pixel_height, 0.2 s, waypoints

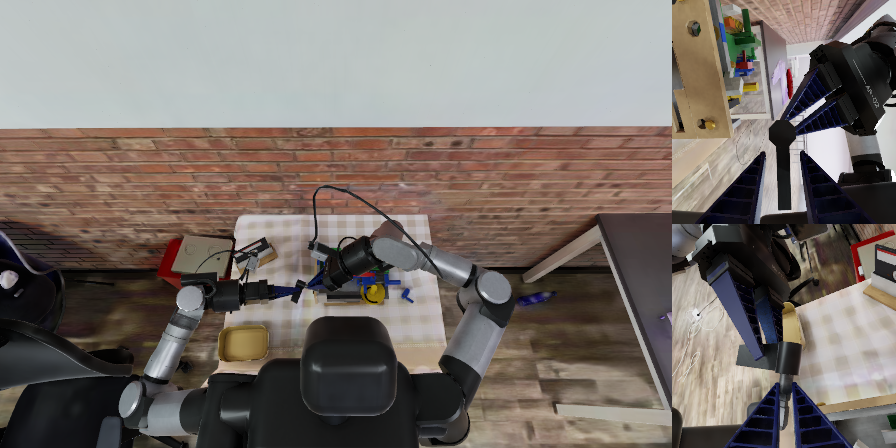R -74 972 286, -78 58 -21, 8 43 90, 12. L -115 975 272, 97 15 18, 17 -98 -7, 30. Camera 1296, 0 89 45, 100 0 0

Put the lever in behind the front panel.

R310285324500500500488 L298290321500500500495
